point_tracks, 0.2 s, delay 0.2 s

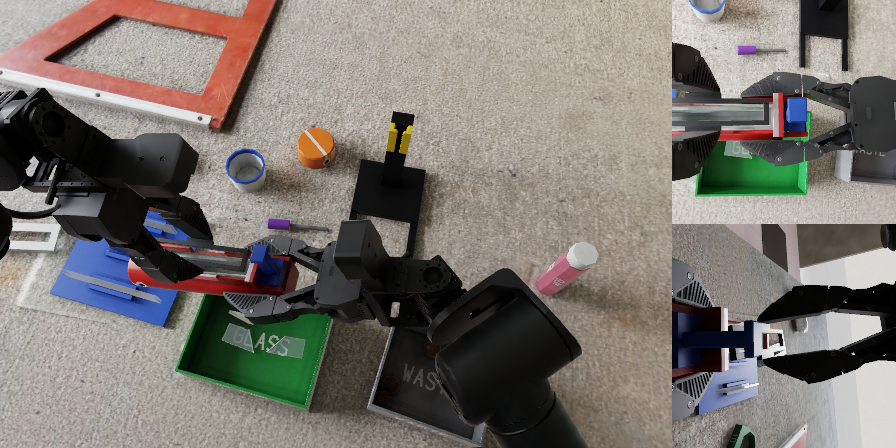R -121 68 653, -92 0 39, 20 -85 48, 52. L -169 32 611, 32 39 86, -18 92 -35, 37. Camera 761, 0 -41 -91
0: (327.4, 280.9, 0.607)
1: (232.5, 303.6, 0.636)
2: (248.6, 252.3, 0.671)
10: (126.0, 208.9, 0.508)
11: (187.1, 273.8, 0.601)
12: (200.2, 229.2, 0.621)

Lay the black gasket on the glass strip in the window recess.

0: (327.5, 280.7, 0.607)
1: (234.2, 298.2, 0.640)
2: (247.1, 257.2, 0.667)
10: (127.9, 217.6, 0.510)
11: (190.6, 272.6, 0.608)
12: (200.2, 237.9, 0.622)
